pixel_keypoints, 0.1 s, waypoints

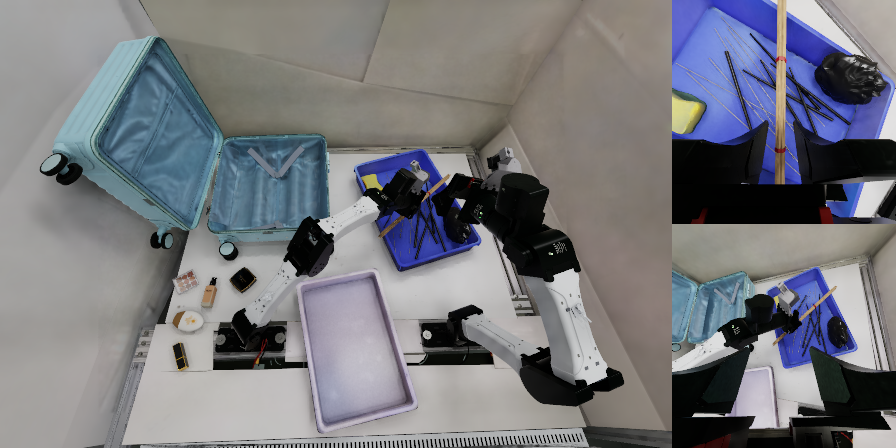R 284 -59 713, -19 -55 81, 95 9 29, 95. L 260 -59 1032, 64 -11 76, 68 55 -49, 40. Camera 946, 0 -52 -86

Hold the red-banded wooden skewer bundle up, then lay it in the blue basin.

L557480507575481519570476500
